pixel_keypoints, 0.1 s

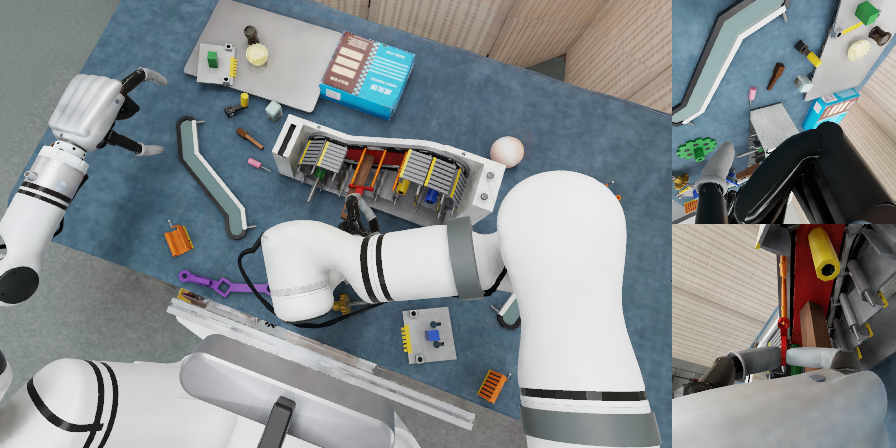R 36 -47 649, -2 -89 45, 45 39 80, 2, tips 4 103 111, -7 111 141, -14 81 85, -30 80 74, -46 82 66. L -289 -172 623, 68 -6 73, 15 -97 -21, 95, tips 12 70 143, 24 157 146, 22 86 74, 40 82 70, 57 84 62. Camera 751, 1 -25 -97

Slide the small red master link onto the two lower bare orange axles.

R526554502521452504524459498t500500500 Lt500500500
